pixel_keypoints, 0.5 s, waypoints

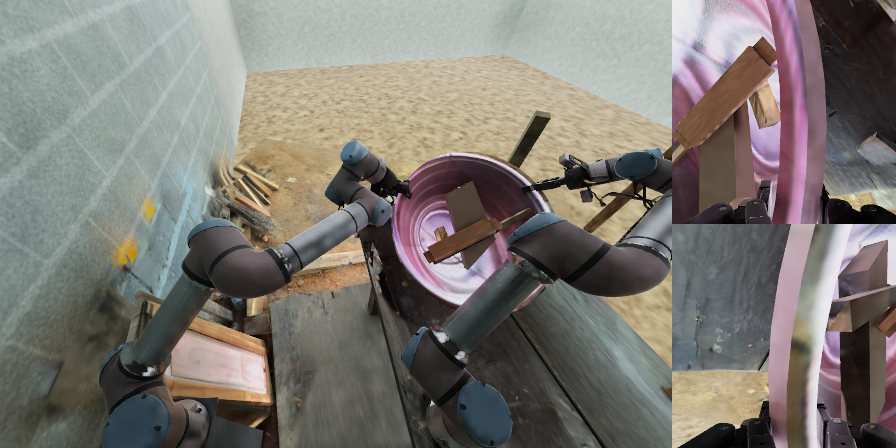R 734 -136 971, -63 15 76, -72 24 -65, 36. L 258 -107 956, 69 35 63, -67 -2 74, 36. Camera 926, -1 -67 -74

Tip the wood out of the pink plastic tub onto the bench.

R750435456706442451704444475 L560430462575450456580449483
